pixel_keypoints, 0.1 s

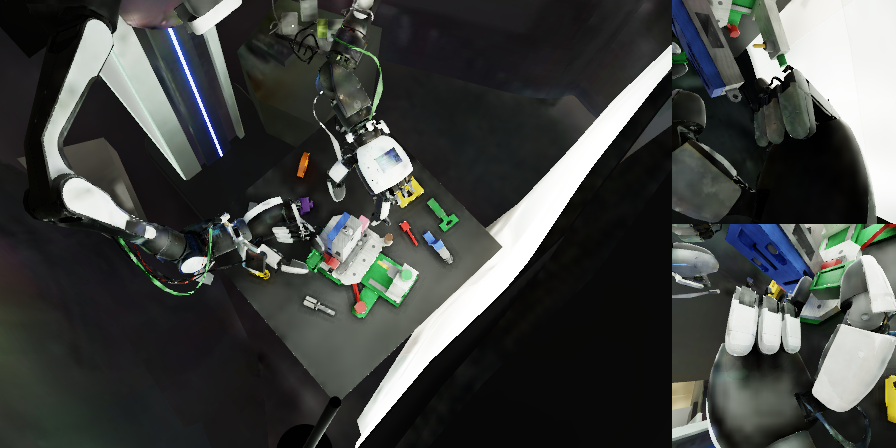R -51 65 1186, 70 62 36, -57 78 -24, 34, tips 37 103 70, 39 43 76, 22 74 5, 36 74 -9, 47 74 -25. L 41 -33 1117, -50 82 29, 81 55 -17, 63, tips 43 -116 77, 41 -27 81, 28 -73 16, 41 -70 3, 56 -67 -11. Camera 1244, 0 -27 -96

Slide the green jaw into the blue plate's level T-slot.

R434487501481537498475548505t500500500 L555393500539491501505457500t500499500i500500500
